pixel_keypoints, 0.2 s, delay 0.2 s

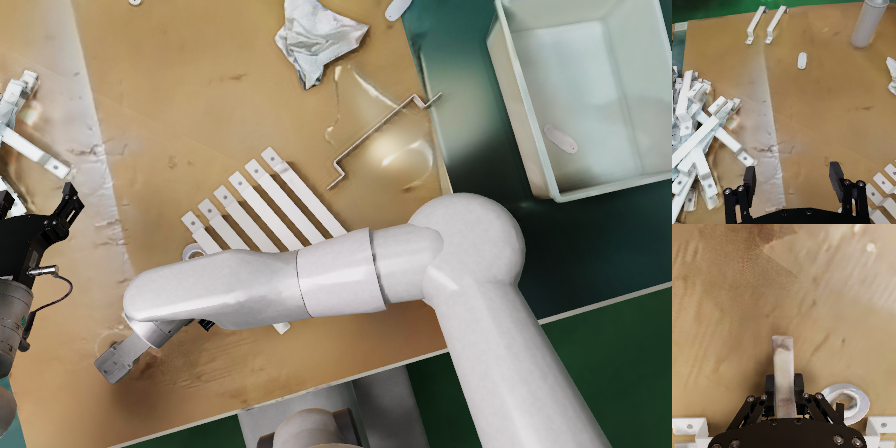R -233 139 811, -15 17 97, -69 -73 2, 17. L -368 -31 589, -14 -76 64, 99 -14 5, 71. Camera 874, 4 -6 -100

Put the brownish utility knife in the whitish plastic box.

R349620482364626485355614484 L174583500243455500164470500
